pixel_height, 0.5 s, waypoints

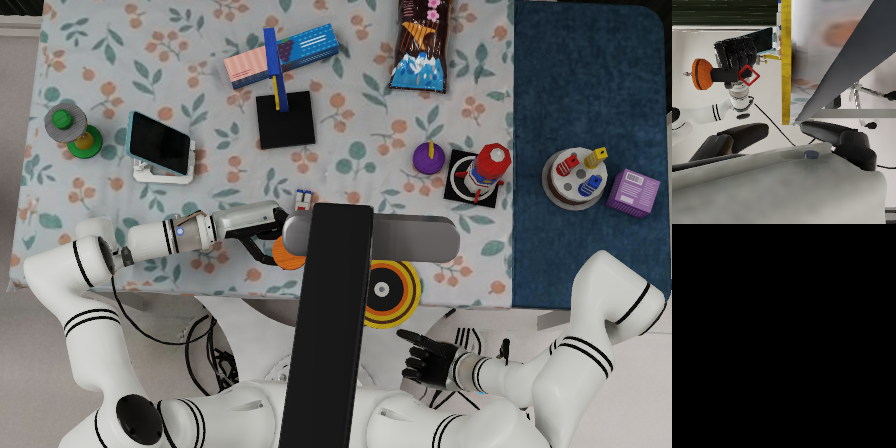R 111 1445 94, -84 0 55, 0 100 0, 26, tips -4 78 129, -2 127 135, -12 91 82, -30 90 78, -49 95 76. L -73 1338 210, 68 0 -74, 74 0 68, 19, tips 15 76 132, 18 119 138, 22 87 83, 39 88 76, 57 95 71. Camera 1449, 0 98 20, 100 0 0

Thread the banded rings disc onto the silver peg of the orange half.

R400331004501500499498 L292258111500500500481t500500500i500500500m500500500
